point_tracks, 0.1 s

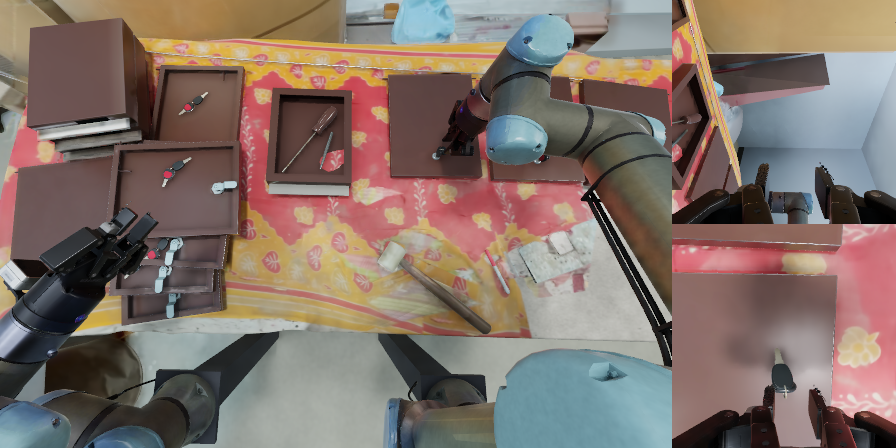R 288 -202 681, -1 18 98, -1 98 -18, 31. L -302 -5 406, 59 -78 18, 2 -21 -98, 40. Camera 730, 0 -19 -98
0: (473.2, 117.8, 0.563)
1: (448.4, 135.5, 0.685)
2: (449.8, 154.0, 0.676)
10: (76.7, 285.9, 0.384)
11: (122.3, 215.9, 0.376)
12: (150.5, 224.7, 0.435)

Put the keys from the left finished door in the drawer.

0: (468.3, 119.8, 0.579)
1: (444.6, 132.7, 0.704)
2: (446.6, 159.5, 0.690)
10: (76.6, 285.8, 0.384)
11: (122.3, 215.9, 0.376)
12: (150.4, 224.7, 0.435)
